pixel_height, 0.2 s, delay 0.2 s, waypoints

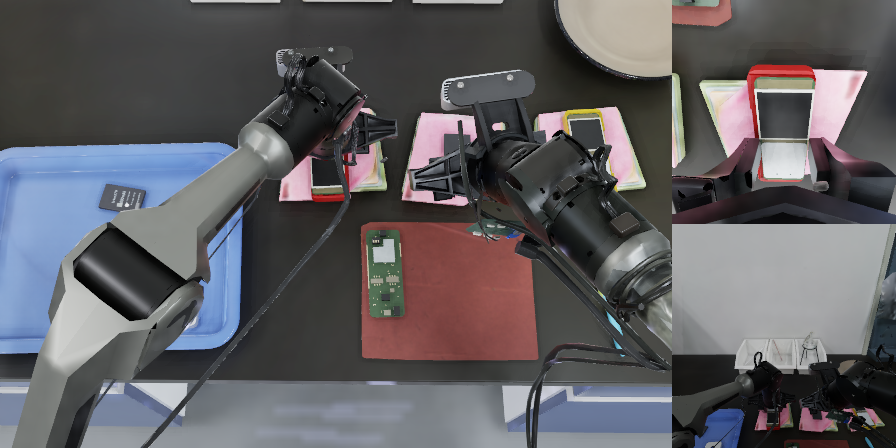R 141 690 351, -8 85 52, -99 0 -16, 61. L -19 805 435, -1 96 29, -100 1 -5, 41. Camera 854, -1 93 38, 100 1 0

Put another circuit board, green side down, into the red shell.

R475162163500501500501 L328146043499500500459
